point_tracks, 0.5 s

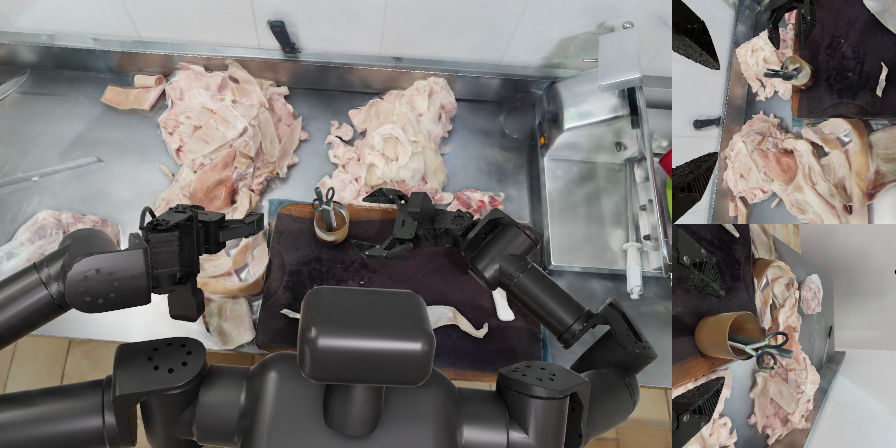R 30 -8 1212, -88 -9 46, 27 -90 34, 95. L -184 -29 997, 22 -29 93, -97 -11 20, 95. Camera 1250, 1 -36 -93
0: (401.4, 225.4, 1.156)
1: (342.9, 244.3, 1.192)
2: (356.7, 197.0, 1.231)
10: (203.8, 227.4, 0.885)
11: (204.0, 204.6, 1.008)
12: (263.8, 211.2, 0.985)

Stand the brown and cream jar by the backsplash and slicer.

0: (393.2, 226.2, 1.166)
1: (335.5, 245.0, 1.202)
2: (349.2, 198.3, 1.241)
10: (203.9, 227.4, 0.885)
11: (204.1, 204.7, 1.008)
12: (263.7, 211.1, 0.985)
